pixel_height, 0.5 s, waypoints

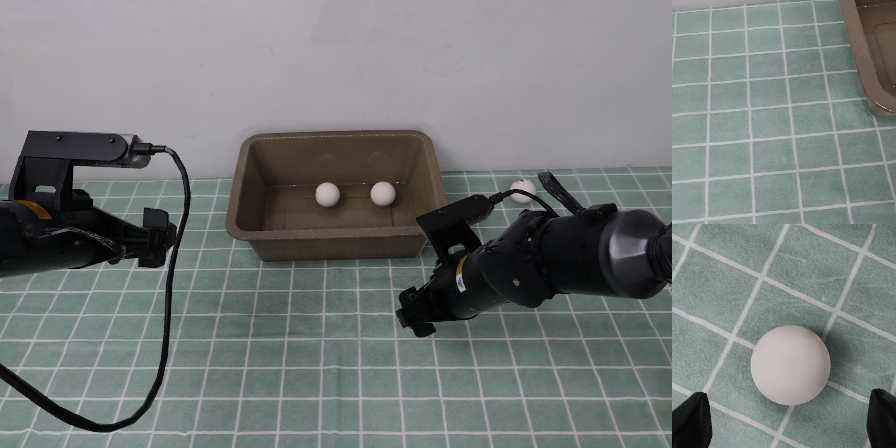R 110 501 338, -17 91 38, 90 -1 43, 65. L -237 366 344, 8 71 70, 99 -1 -11, 99. Camera 557, -2 72 69, 100 3 0

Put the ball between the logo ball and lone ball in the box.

R423302029502501502495 L121230191500500501501
